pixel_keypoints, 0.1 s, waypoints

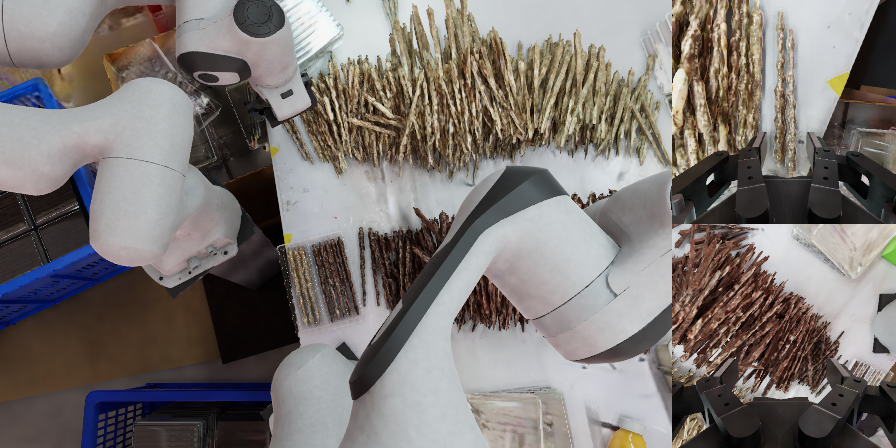R 279 61 686, 1 22 98, -77 62 -13, 85. L -108 -229 1024, 0 19 98, -88 46 -9, 39. Camera 994, 0 -19 -98

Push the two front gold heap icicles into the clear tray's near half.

L441294502436343502460326501
